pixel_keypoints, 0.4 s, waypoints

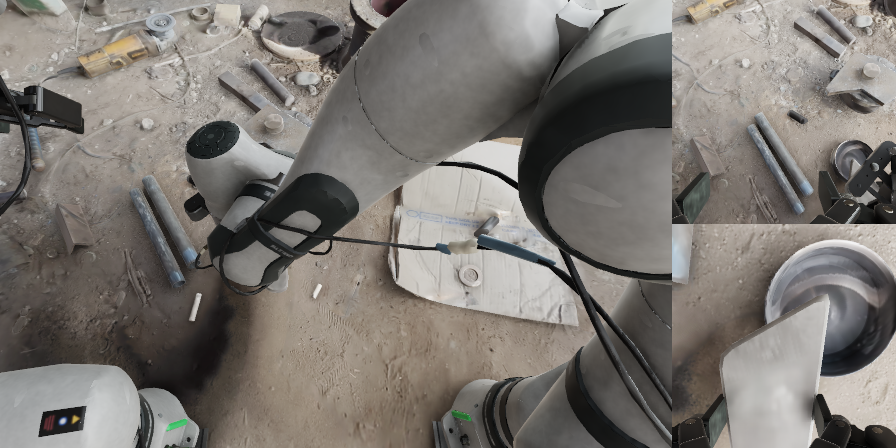R -161 71 751, -3 50 87, 70 -61 37, 72. L -375 -126 469, -5 1 100, 100 1 5, 89. Camera 759, 4 -49 -87

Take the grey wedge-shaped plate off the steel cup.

R408555458411606473429576457
